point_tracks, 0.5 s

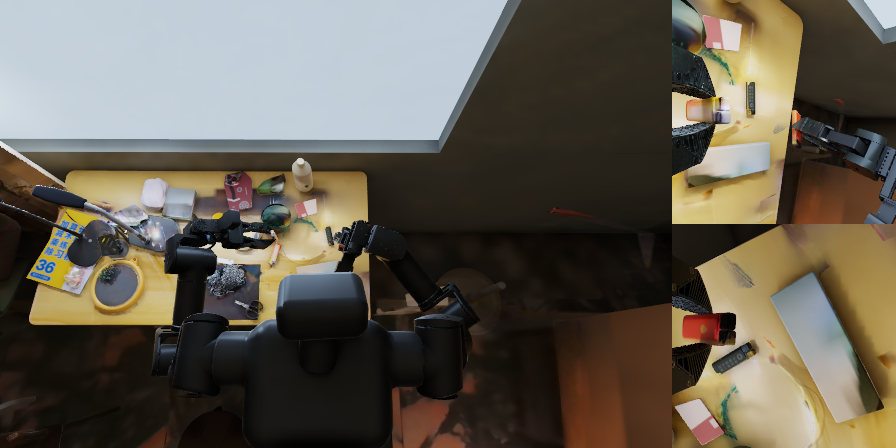R 29 61 1315, -14 9 99, -93 -36 -10, 26. L -210 41 1232, 76 8 65, 18 93 -33, 22. Camera 1380, 1 -33 -94
0: (350.7, 239.7, 1.197)
1: (350.6, 243.8, 1.318)
2: (338.3, 239.2, 1.313)
10: (237.8, 234.3, 1.154)
11: (272.7, 242.6, 1.225)
12: (271.1, 230.7, 1.239)

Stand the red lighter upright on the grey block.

0: (339.3, 249.0, 1.238)
1: (325.3, 264.9, 1.330)
2: (318.9, 258.0, 1.328)
10: (237.8, 234.4, 1.154)
11: (272.4, 240.8, 1.227)
12: (271.3, 232.5, 1.237)
